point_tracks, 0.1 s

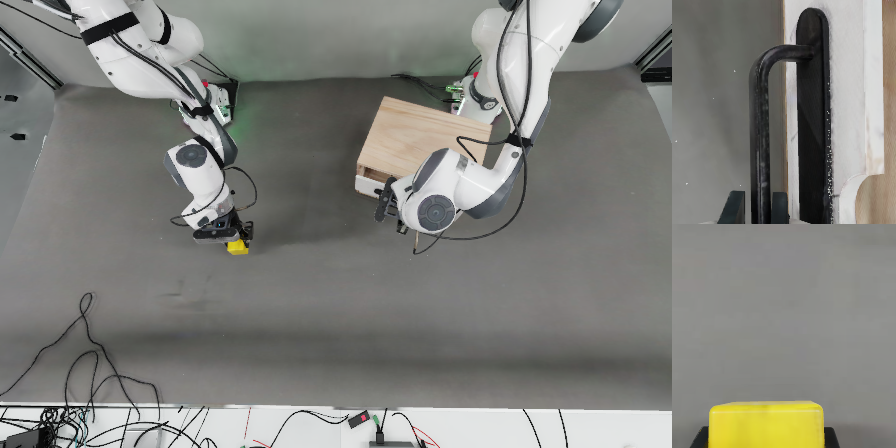R -306 62 995, 4 63 78, -100 6 1, 52. L 205 -43 951, 4 -7 100, 31 -95 -8, 13. Camera 1040, -4 -34 -94
0: (225.6, 219.4, 0.901)
1: (249.0, 243.4, 0.994)
2: (226.1, 244.6, 0.995)
10: (413.1, 210.5, 0.831)
11: (406.7, 204.2, 0.950)
12: (403.1, 214.8, 0.952)

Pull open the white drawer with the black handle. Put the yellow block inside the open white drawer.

0: (231.1, 209.8, 0.869)
1: (248.7, 235.4, 0.963)
2: (238.2, 235.9, 0.964)
10: (407.6, 224.3, 0.818)
11: (401.5, 218.6, 0.937)
12: (399.2, 225.0, 0.939)
